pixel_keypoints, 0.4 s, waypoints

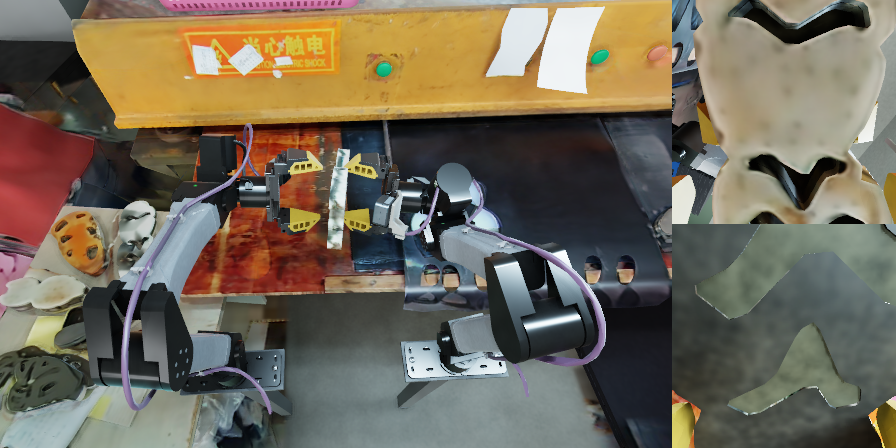R 21 -57 705, -100 -7 -1, 7 -86 -51, 87. L -38 -58 698, 99 0 13, 6 -86 -51, 93. Camera 970, -2 -51 -86

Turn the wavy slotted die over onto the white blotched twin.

R576461500510477485513429516 L430452507497407506494493510
